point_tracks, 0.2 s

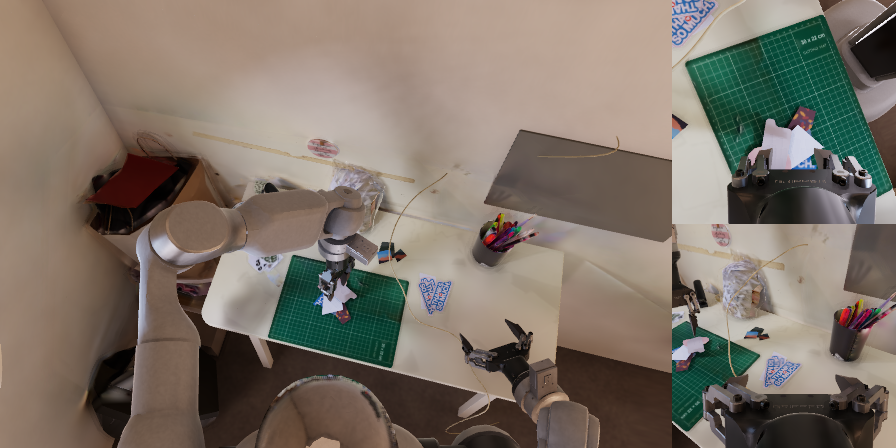R 309 216 1229, -27 -46 85, 95 -26 16, 102. L 2 159 1374, 0 61 80, -59 64 -49, 51. Camera 1362, 1 -44 -90
0: (512.1, 363.8, 1.127)
1: (455.8, 334.7, 1.219)
2: (508.4, 318.1, 1.239)
10: (337.1, 263.1, 1.279)
11: (328.1, 301.9, 1.356)
12: (345.7, 280.8, 1.391)

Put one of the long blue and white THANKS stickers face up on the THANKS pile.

10: (340.9, 261.5, 1.282)
11: (330.2, 300.4, 1.359)
12: (348.3, 280.3, 1.395)
